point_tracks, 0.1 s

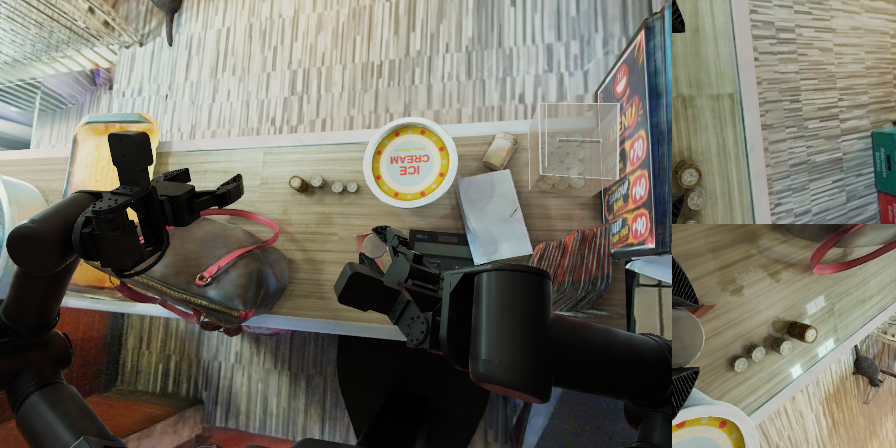R 65 38 710, -28 -40 87, 43 -86 -26, 43. L -219 -90 761, 34 -44 83, 94 13 -31, 105. Camera 844, -30 -12 -95
0: (402.9, 282.4, 0.605)
1: (365.6, 261.3, 0.718)
2: (382.3, 230.2, 0.701)
10: (174.6, 200.8, 0.662)
11: (247.1, 178.4, 0.742)
12: (189.6, 172.3, 0.781)

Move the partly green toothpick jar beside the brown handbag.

0: (361.5, 254.4, 0.626)
1: (333.3, 247.2, 0.741)
2: (343.9, 218.2, 0.732)
